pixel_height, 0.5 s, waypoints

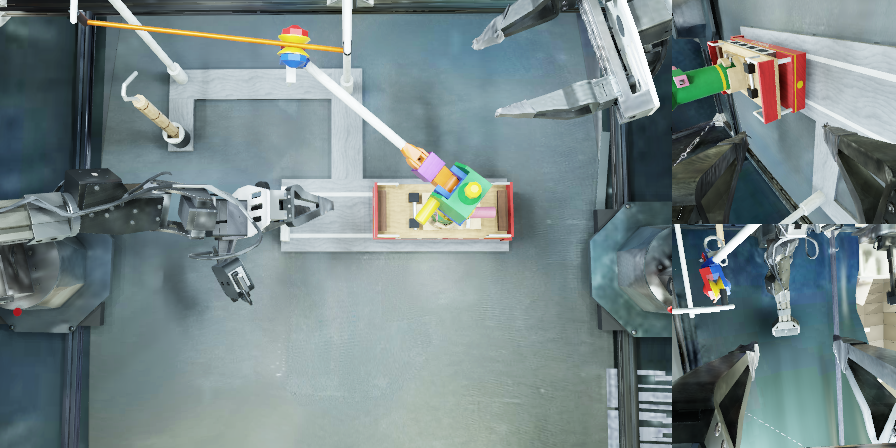R 132 464 171, -89 39 -26, 27 -3 -96, 57. L -43 749 85, 84 54 1, -54 84 0, 57. Camera 857, -2 100 8, 100 2 0

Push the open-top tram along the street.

done
